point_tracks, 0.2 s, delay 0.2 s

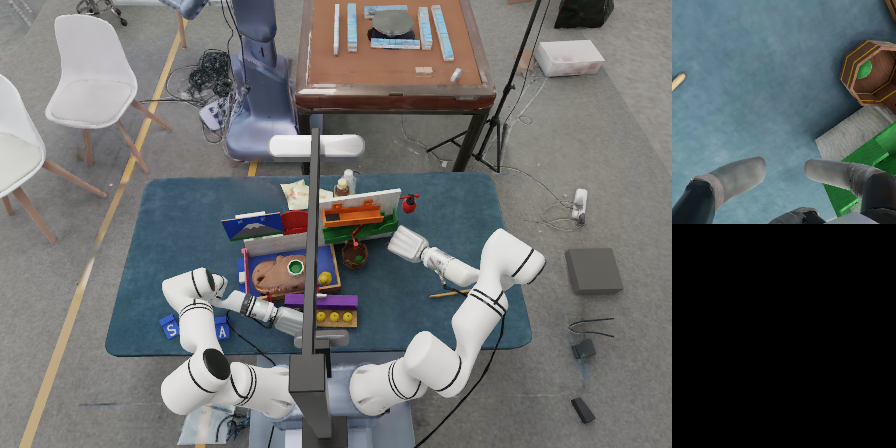R 203 87 1210, 3 29 96, -86 -48 17, 26, tips 2 97 122, -13 120 150, -15 79 83, -30 81 74, -49 81 77. L -92 293 1268, 29 10 95, 80 52 -30, 31, tips 4 92 123, 27 120 145, 27 71 84, 38 80 72, 51 86 60. Camera 1290, 0 -52 -85
0: (407.9, 243.1, 1.095)
1: (408.8, 256.3, 1.206)
2: (395.6, 248.8, 1.214)
3: (0.002, 0.097, 0.122)
4: (-0.013, 0.120, 0.150)
5: (-0.015, 0.079, 0.083)
6: (-0.030, 0.081, 0.074)
7: (-0.049, 0.081, 0.077)
10: (292.4, 320.1, 1.154)
11: (313.4, 320.0, 1.260)
12: (301.1, 310.7, 1.275)
13: (0.004, 0.092, 0.123)
14: (0.027, 0.120, 0.145)
15: (0.027, 0.071, 0.084)
16: (0.038, 0.080, 0.072)
17: (0.051, 0.086, 0.060)

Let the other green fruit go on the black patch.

0: (408.0, 243.1, 1.095)
1: (408.9, 256.3, 1.206)
2: (395.6, 248.9, 1.214)
10: (301.7, 307.5, 1.104)
11: (314.2, 302.3, 1.221)
12: (308.5, 299.5, 1.224)
